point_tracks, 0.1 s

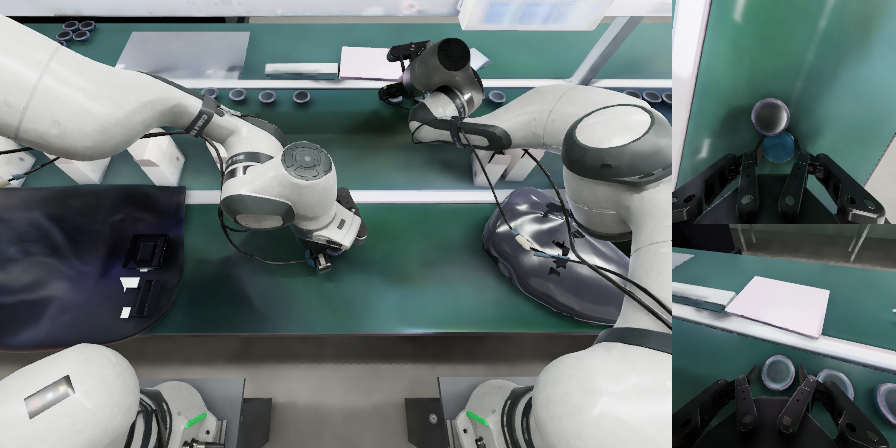R 186 -406 984, -17 -16 97, 97 -23 13, 70. L -47 76 741, -1 47 88, 35 83 -44, 53. Camera 704, 0 -46 -89
0: (409.7, 85.4, 0.868)
1: (381.2, 98.1, 0.979)
2: (408.1, 93.2, 0.990)
10: (313.7, 233.5, 0.635)
11: (321.3, 269.5, 0.725)
12: (311.5, 242.7, 0.757)

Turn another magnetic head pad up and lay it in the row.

0: (411.9, 81.9, 0.858)
1: (379.9, 96.4, 0.966)
2: (410.5, 89.5, 0.982)
10: (311.0, 232.1, 0.625)
11: (316.3, 261.3, 0.723)
12: (311.8, 249.0, 0.738)
